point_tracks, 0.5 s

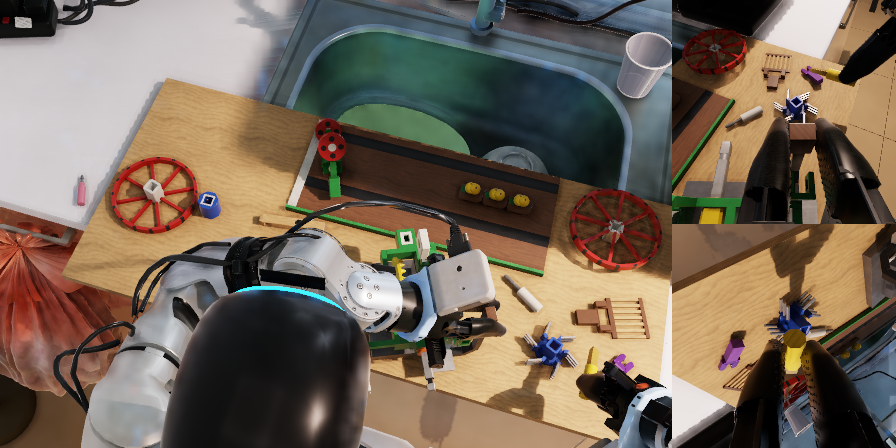R 272 174 783, -27 -9 96, -75 -60 -27, 13. L 161 96 760, 86 15 48, 11 87 -48, 16. Camera 860, 0 -47 -88
0: (671.7, 427.8, 0.668)
1: (601.7, 396.0, 0.788)
2: (581.5, 379.4, 0.779)
10: (395.9, 305.0, 0.702)
11: (495.3, 333.1, 0.752)
12: (487.9, 300.8, 0.769)

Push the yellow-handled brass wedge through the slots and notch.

0: (637.1, 447.5, 0.705)
1: (520.7, 400.1, 0.775)
2: (518.7, 393.0, 0.759)
10: (395.8, 305.1, 0.702)
11: (493.6, 325.9, 0.756)
12: (489.4, 307.9, 0.765)
